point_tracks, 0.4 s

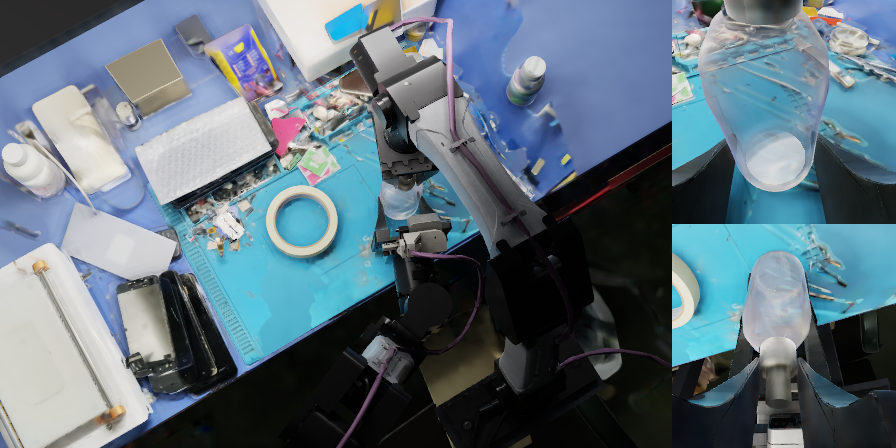R 93 -64 1212, 1 17 98, 99 -15 2, 26. L 93 -33 1316, -14 -97 21, 99 -13 4, 55. Camera 1306, 0 -20 -98
0: (412.6, 153.4, 1.094)
1: (388.8, 178.3, 1.211)
2: (422.8, 173.3, 1.212)
10: (413.3, 282.3, 1.291)
11: (425.5, 197.8, 1.318)
12: (374.8, 204.7, 1.315)

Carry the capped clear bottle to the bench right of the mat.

0: (411.0, 154.0, 1.103)
1: (398.7, 174.7, 1.221)
2: (411.0, 182.9, 1.219)
10: (413.4, 282.2, 1.291)
11: (411.9, 199.5, 1.317)
12: (388.5, 202.7, 1.315)
